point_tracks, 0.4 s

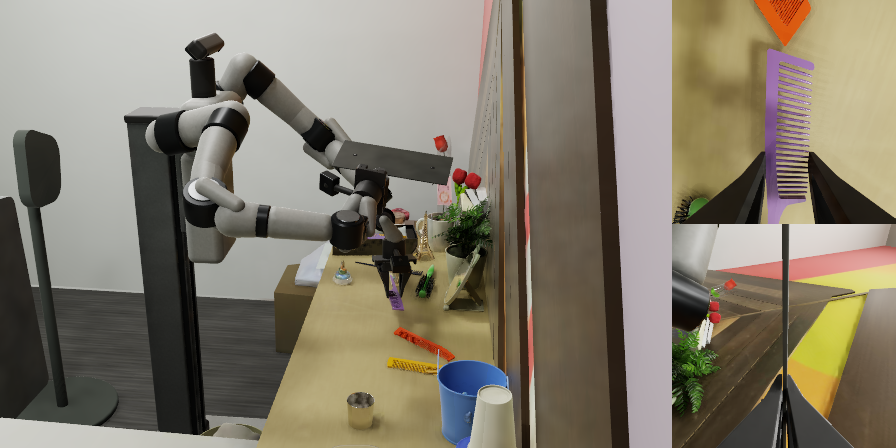R 97 -113 1611, 32 -52 79, 5 -83 -56, 2. L 144 171 1824, 2 99 15, -100 3 -9, 30. Camera 841, 0 -94 -34
0: (364.6, 199.2, 1.516)
1: (380.0, 176.5, 1.617)
2: (380.9, 167.7, 1.604)
10: (393.9, 245.2, 1.807)
11: (384.2, 293.4, 1.822)
12: (404.0, 292.6, 1.827)

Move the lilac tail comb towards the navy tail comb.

0: (364.7, 199.2, 1.516)
1: (380.0, 176.0, 1.616)
2: (380.8, 168.0, 1.605)
10: (396.0, 230.4, 1.802)
11: (384.6, 277.6, 1.825)
12: (402.9, 279.1, 1.815)
